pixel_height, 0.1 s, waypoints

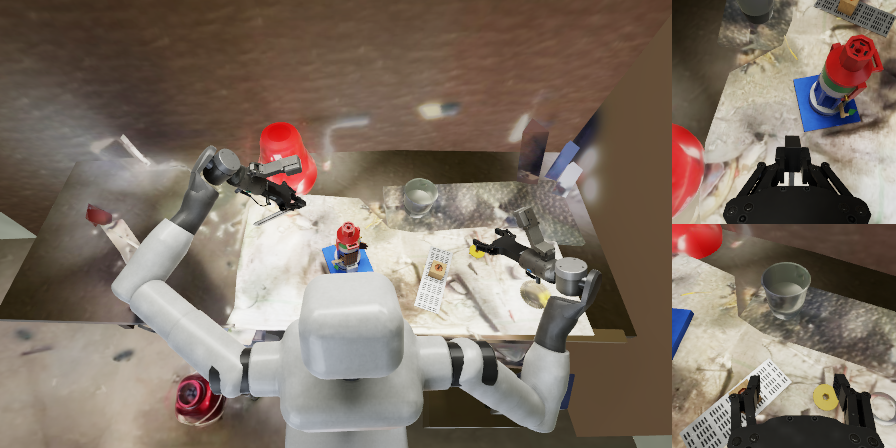R 431 909 505, -36 57 74, 89 -1 45, 72. L -117 865 598, 64 76 12, 14 5 -99, 15. Camera 1135, -1 86 52, 100 1 0

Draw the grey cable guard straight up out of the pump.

L299207251499501508485
